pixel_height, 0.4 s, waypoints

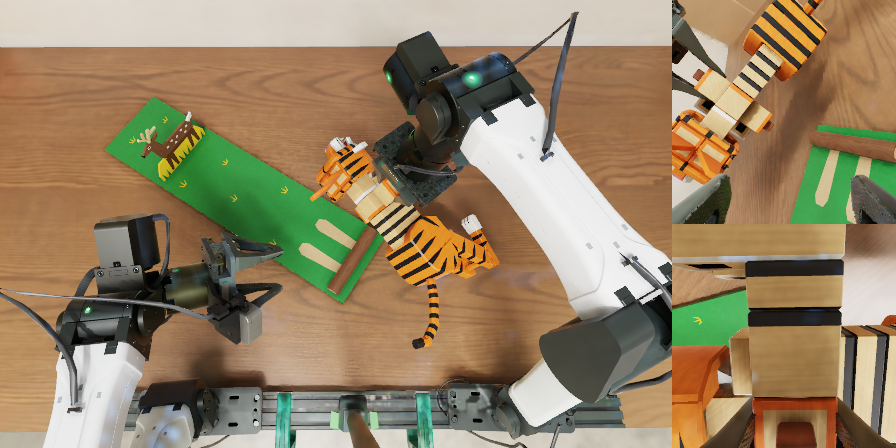R 85 567 252, -23 97 2, 63 17 -76, 31. L -84 567 128, 88 37 29, -8 72 -69, 59. Camera 784, 0 95 33, 100 0 0

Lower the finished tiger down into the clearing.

R403189214514491482469 L308255198547518515501
